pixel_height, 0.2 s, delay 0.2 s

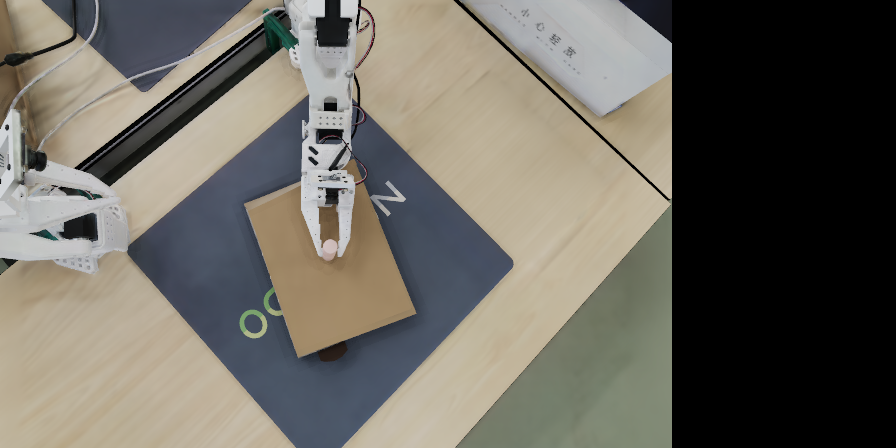R 25 522 70, 0 3 -100, -100 -3 0, 16. Camera 616, 5 98 19, 100 -5 0

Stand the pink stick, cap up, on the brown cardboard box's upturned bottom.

R335246093499500500515
